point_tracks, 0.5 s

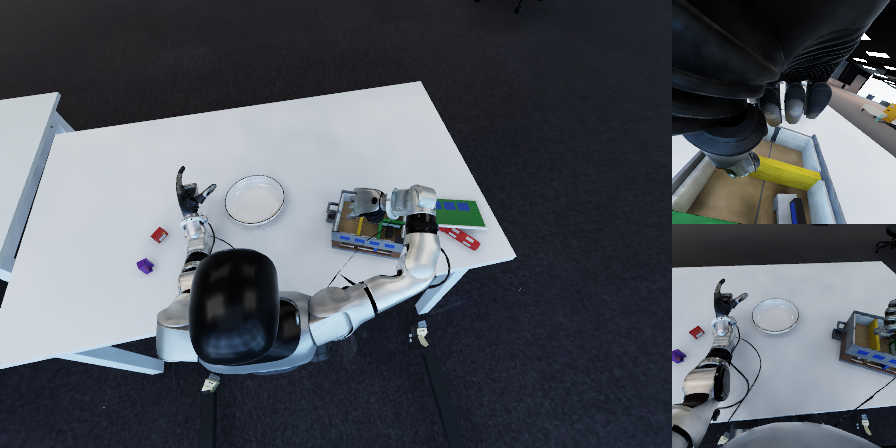R 69 -17 833, 5 28 96, 98 17 -11, 27, tips -12 -77 133, -12 -117 132, 0 -81 80, 14 -82 76, 29 -85 72. L -384 -128 899, 54 -82 20, -84 -51 20, 88, tips -18 37 135, -21 148 127, 0 80 79, 14 84 74, 31 84 74. Camera 831, 0 -50 -87
0: (363.7, 201.3, 0.718)
1: (353.5, 215.9, 0.836)
2: (371.2, 218.9, 0.831)
3: (-0.012, -0.077, 0.133)
4: (-0.012, -0.117, 0.132)
5: (0.000, -0.081, 0.080)
6: (0.014, -0.082, 0.076)
7: (0.029, -0.085, 0.072)
10: (173.7, 213.3, 0.875)
11: (186.6, 170.0, 0.910)
12: (215.3, 188.2, 0.888)
13: (-0.018, 0.037, 0.135)
14: (-0.021, 0.148, 0.127)
15: (0.000, 0.080, 0.079)
16: (0.014, 0.084, 0.074)
17: (0.031, 0.084, 0.074)

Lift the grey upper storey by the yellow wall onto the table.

0: (363.2, 198.7, 0.740)
1: (352.7, 212.1, 0.858)
2: (371.3, 215.6, 0.852)
3: (-0.012, -0.078, 0.133)
4: (-0.012, -0.116, 0.131)
10: (173.6, 213.3, 0.875)
11: (186.5, 170.0, 0.909)
12: (215.3, 188.1, 0.888)
